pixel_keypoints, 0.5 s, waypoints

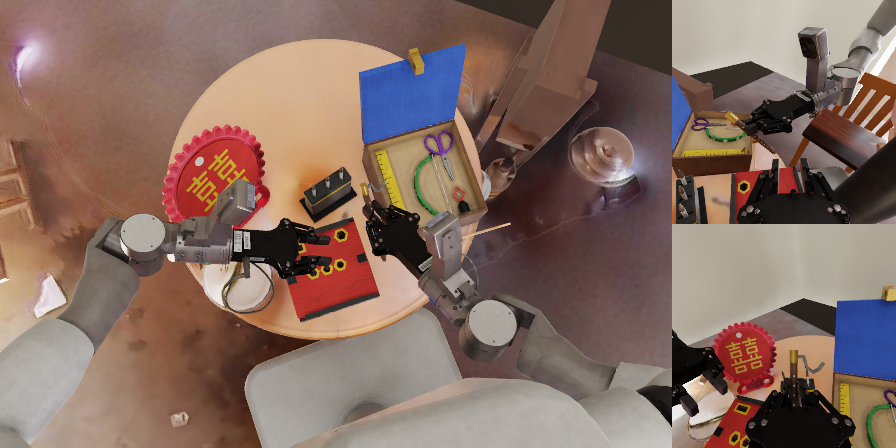R 57 -23 959, -62 -67 41, 79 -52 32, 10. L -21 41 921, 96 7 25, 7 86 -50, 28. Camera 1176, 0 -24 -97

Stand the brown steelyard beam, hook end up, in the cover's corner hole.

R577595485517516451525503448 L408532500487563499486517501
